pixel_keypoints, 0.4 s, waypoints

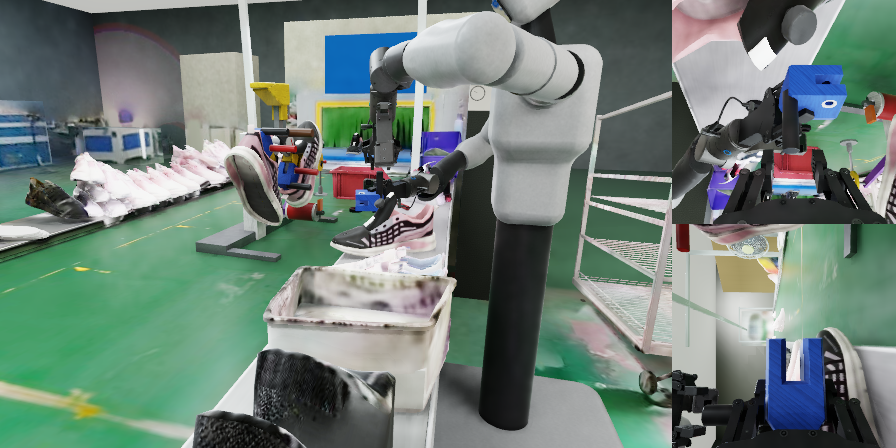R 96 -67 1173, -68 25 -69, 1 94 33, 44. L 109 -144 1082, 5 64 77, -100 -1 7, 32. Camera 328, 1 -97 -25

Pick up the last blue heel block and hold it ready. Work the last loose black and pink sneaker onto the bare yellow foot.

R562449499536457506536468493 L545369520532425519556425518
